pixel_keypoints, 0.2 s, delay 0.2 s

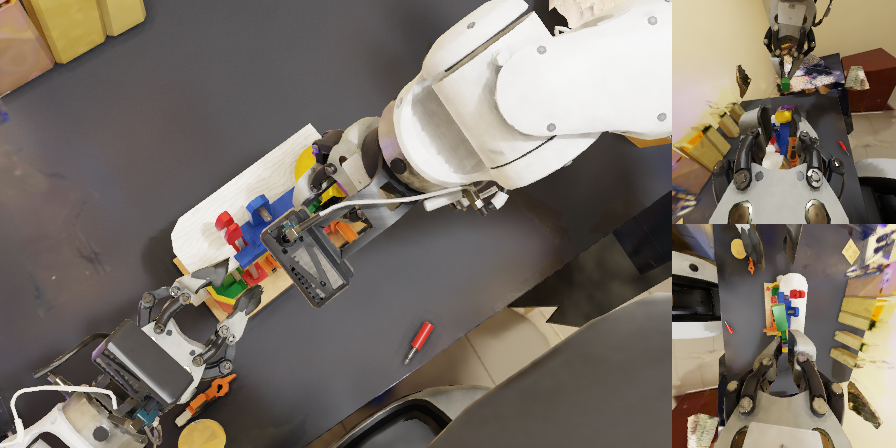R -16 -20 656, -52 26 81, -61 -78 -13, 7. L -88 50 647, 66 -74 14, 73 68 11, 24. Camera 1001, 0 -27 -96

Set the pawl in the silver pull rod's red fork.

R561399500490480499476454501 L313728497431606490391549486
